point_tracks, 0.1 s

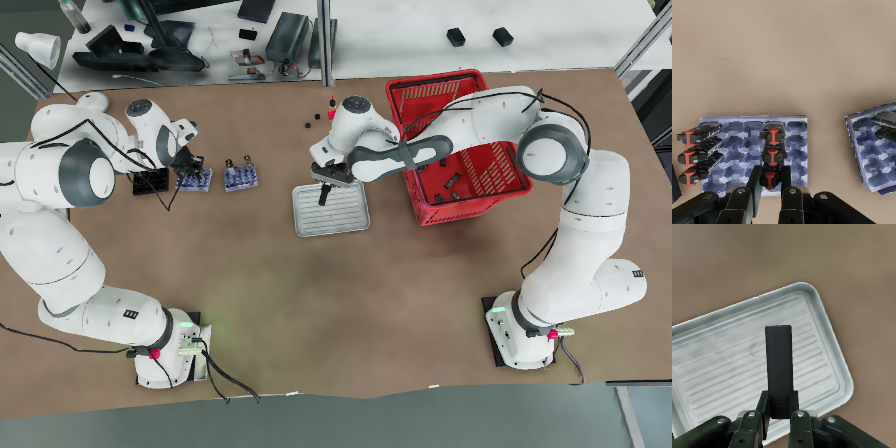R -31 -120 1191, -25 49 83, -95 -29 -11, 20. L -499 -182 1290, 6 36 93, 100 3 -7, 19. Camera 1166, -1 -41 -91
0: (335.4, 163.7, 1.091)
1: (332.2, 188.9, 1.193)
2: (320.4, 185.1, 1.189)
10: (178.1, 153.8, 1.178)
11: (199.2, 172.2, 1.289)
12: (188.3, 172.0, 1.291)

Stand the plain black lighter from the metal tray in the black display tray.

0: (322.8, 151.5, 1.063)
1: (308.7, 180.2, 1.147)
2: (303.5, 176.3, 1.146)
10: (179.2, 155.7, 1.182)
11: (200.6, 173.9, 1.294)
12: (185.8, 173.4, 1.296)
